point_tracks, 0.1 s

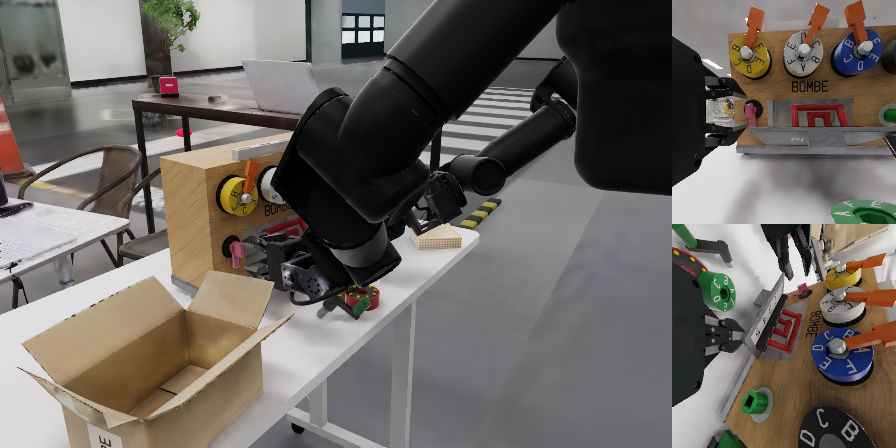R 21 40 1140, -85 46 27, 12 -33 94, 0. L -148 54 987, -71 -11 69, 9 97 24, 39. Camera 500, 0 -94 -33
0: (397.7, 216.8, 1.107)
1: (345.8, 245.5, 1.130)
2: (346.8, 241.9, 1.149)
10: (297.9, 265.2, 0.904)
11: (254.9, 270.1, 0.994)
12: (250.7, 238.5, 0.980)

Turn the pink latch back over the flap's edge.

0: (387.3, 202.5, 1.115)
1: (335.5, 230.3, 1.139)
2: (336.7, 226.9, 1.158)
10: (293.4, 263.0, 0.913)
11: (251.1, 267.7, 1.003)
12: (247.0, 237.0, 0.989)
